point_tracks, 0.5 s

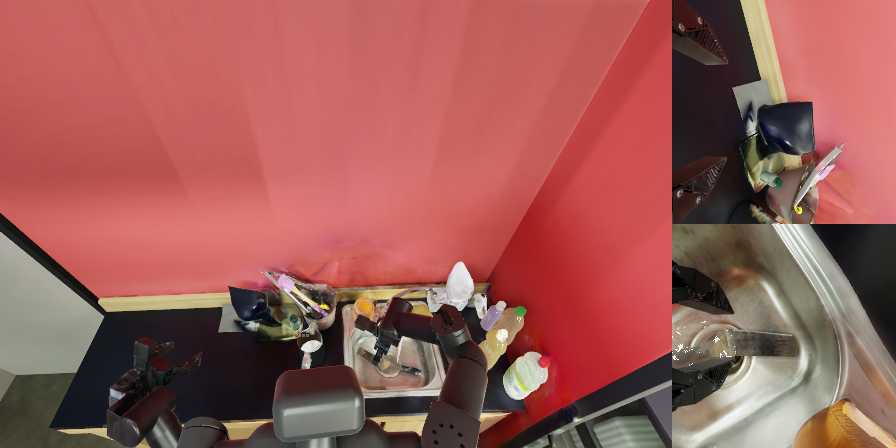R 174 543 1300, -7 71 70, 48 -59 65, 54. L -487 411 1058, 27 -16 95, 95 22 -23, 103. Camera 1286, -3 -68 -73
0: (383.5, 343.3, 1.215)
1: (374.9, 364.3, 1.275)
2: (381.9, 348.7, 1.324)
10: (161.7, 368.3, 0.944)
11: (205.8, 352.9, 1.044)
12: (174.9, 341.5, 1.072)

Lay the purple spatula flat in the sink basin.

0: (376.7, 326.7, 1.127)
1: (361.9, 344.1, 1.198)
2: (366.9, 332.3, 1.234)
